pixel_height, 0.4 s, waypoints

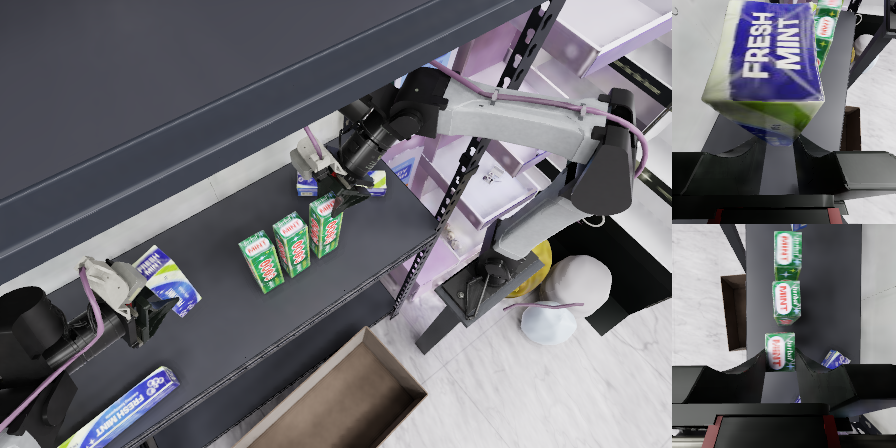R -14 600 357, -62 66 -41, -58 -4 81, 37. L -277 630 207, 55 38 75, 78 9 -62, 33. Camera 795, 0 88 47, 100 0 0

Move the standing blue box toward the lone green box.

R327199207502501504463 L181304143504530497467
